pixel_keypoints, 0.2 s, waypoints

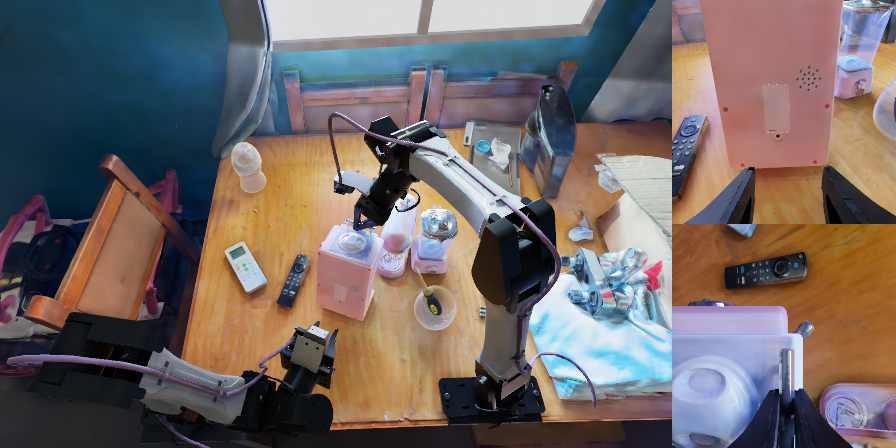R 49 0 799, -45 59 67, 36 -57 74, 7. L -22 214 741, 40 -62 68, 92 31 -26, 36. Camera 861, -3 -55 -83

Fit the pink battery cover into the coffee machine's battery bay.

R546470408516518447520507437 L460743500501668502473650501
